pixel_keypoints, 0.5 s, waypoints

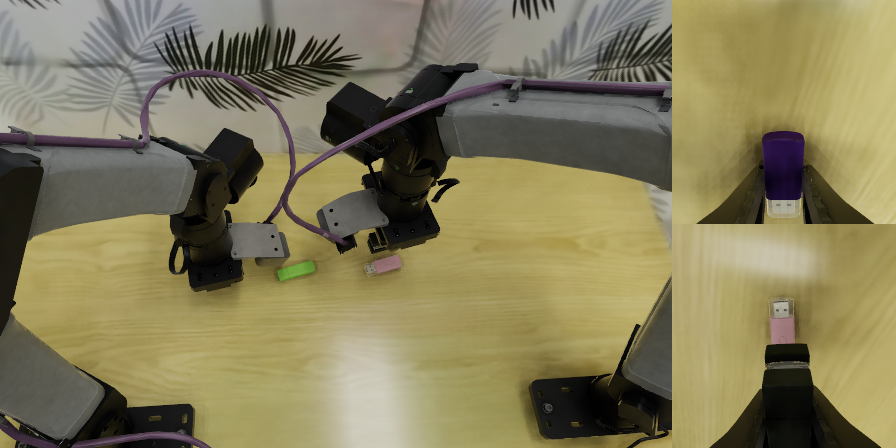R 75 18 642, -2 50 87, -29 -83 47, 18. L -165 74 681, -5 50 86, 27 84 -47, 19. Camera 652, 4 -49 -87

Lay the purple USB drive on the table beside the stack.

R568446500558531505552509495 L370511500387585503383557498
